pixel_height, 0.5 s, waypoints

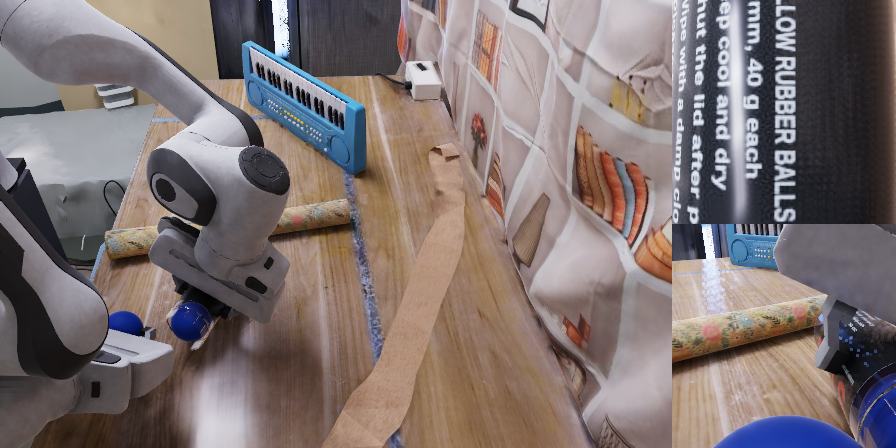R -294 618 507, 25 45 86, 96 2 -29, 55. L -201 644 586, -41 91 8, 87 41 -29, 66. Camera 707, 0 64 76, 100 0 0

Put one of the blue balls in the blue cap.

R117335042499499498494 L201299065498501500493
